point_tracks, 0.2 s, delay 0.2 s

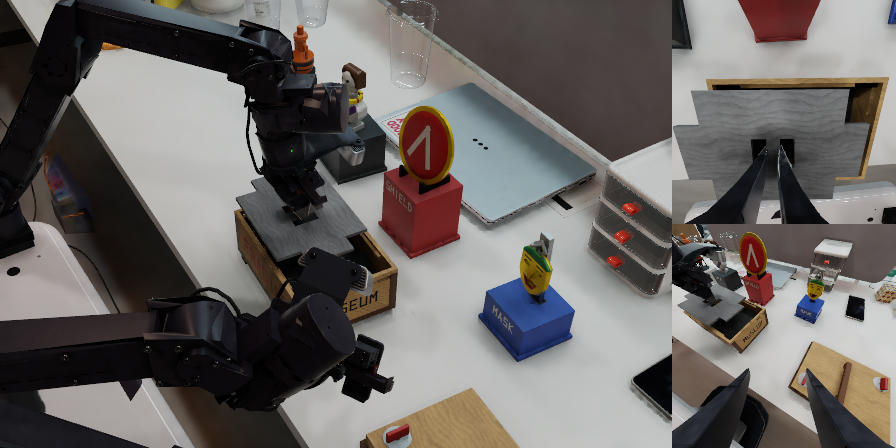R 9 120 910, 44 -8 89, 85 34 -39, 59. L -50 -23 1194, 15 68 71, 46 59 -66, 14. Camera 890, 0 -75 -66
0: (289.2, 362.7, 0.802)
1: (313.1, 323.1, 0.925)
2: (377.6, 352.6, 0.894)
10: (282.4, 142.5, 1.108)
11: (304.9, 214.7, 1.183)
12: (294.5, 200.6, 1.205)

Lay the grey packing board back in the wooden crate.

0: (289.1, 362.6, 0.803)
1: (312.8, 323.0, 0.926)
2: (378.0, 352.7, 0.894)
10: (294.7, 160.0, 1.096)
11: (315.0, 228.4, 1.175)
12: (308.6, 219.8, 1.188)
